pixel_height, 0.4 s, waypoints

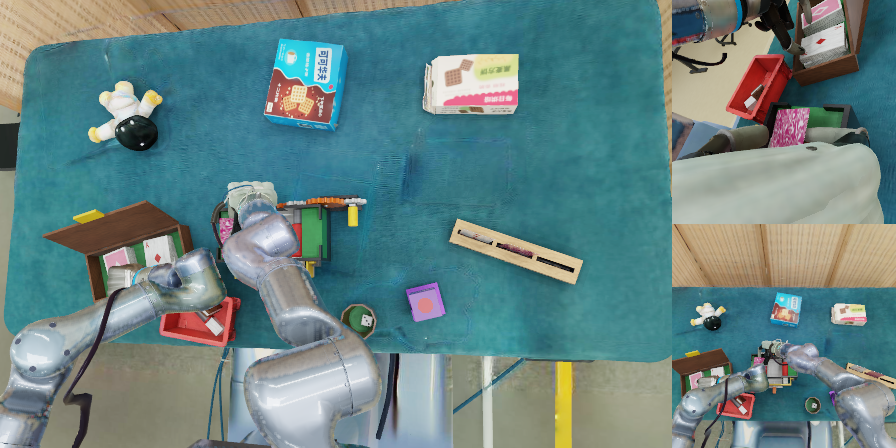R -343 781 78, -60 54 -59, -30 52 80, 31, tips -5 97 114, -20 132 140, -25 92 89, -46 87 89, -60 89 72. L -549 844 2, -4 84 54, -100 1 -9, 71, tips 31 86 126, 47 152 135, 43 85 81, 56 87 66, 71 88 55. Camera 906, -19 98 10, 98 19 0

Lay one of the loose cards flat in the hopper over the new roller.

R233224124499499500518t499498504i500505501m500500500 L152270062500500500506t500501499i500499500
